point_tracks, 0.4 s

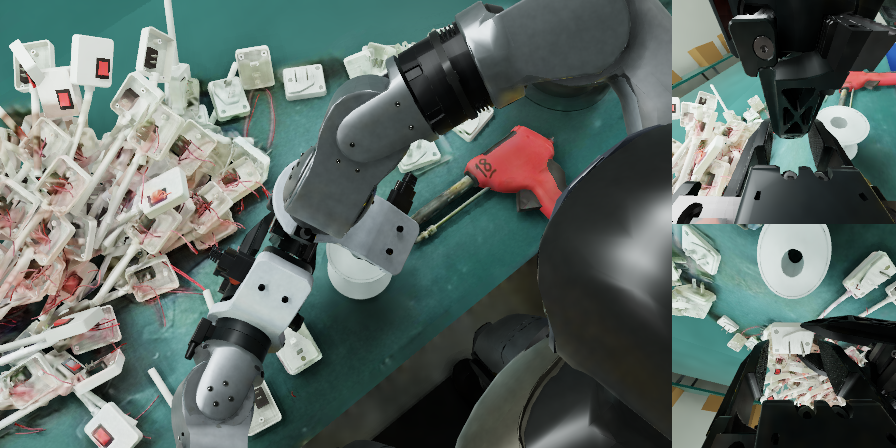R -34 -11 694, -19 10 98, -42 89 -17, 53. L -38 5 694, 32 -77 54, 87 46 14, 34. Camera 770, -1 -33 -94
0: (321.0, 193.8, 0.577)
1: (315.9, 175.8, 0.701)
2: (280.7, 248.4, 0.688)
10: (240.9, 344.5, 0.628)
11: (319.7, 243.2, 0.697)
12: (266.0, 215.0, 0.690)

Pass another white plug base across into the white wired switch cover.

0: (328.2, 184.8, 0.556)
1: (321.8, 168.0, 0.679)
2: (285.6, 242.5, 0.667)
10: (239.6, 344.2, 0.629)
11: (313.5, 240.7, 0.698)
12: (266.7, 216.6, 0.691)
